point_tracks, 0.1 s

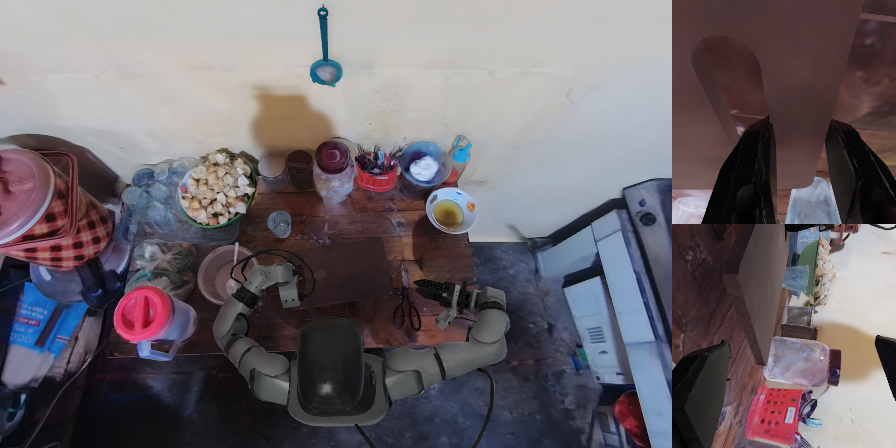R 224 172 982, -91 -20 35, -25 -42 -87, 79. L -131 153 1092, 6 15 99, -99 15 4, 26. Camera 1114, -1 -38 -92
0: (464.4, 299.0, 0.939)
1: (419.3, 291.7, 1.025)
2: (417.5, 282.1, 0.938)
10: (284.7, 274.2, 0.974)
11: (285.2, 275.6, 1.093)
12: (300.0, 273.4, 1.091)

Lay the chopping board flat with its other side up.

0: (464.5, 299.1, 0.939)
1: (419.5, 291.8, 1.025)
2: (417.6, 282.1, 0.938)
10: (284.8, 274.0, 0.993)
11: (285.4, 274.9, 1.111)
12: (291.9, 273.9, 1.112)
